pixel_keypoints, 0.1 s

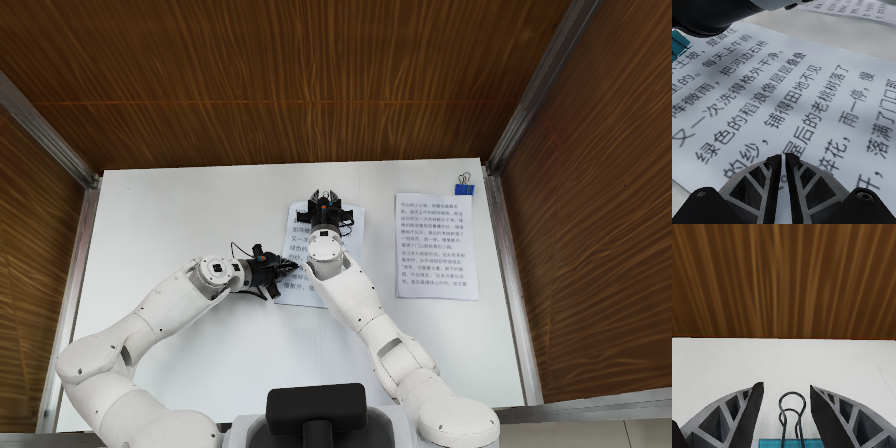R -32 -78 1328, -3 -69 72, 100 -4 1, 31. L -113 115 1276, 73 -4 68, 39 84 -37, 3. Camera 1227, -1 -40 -92

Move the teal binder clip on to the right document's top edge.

R490503500485459500494457500 L420573501458570503456563500
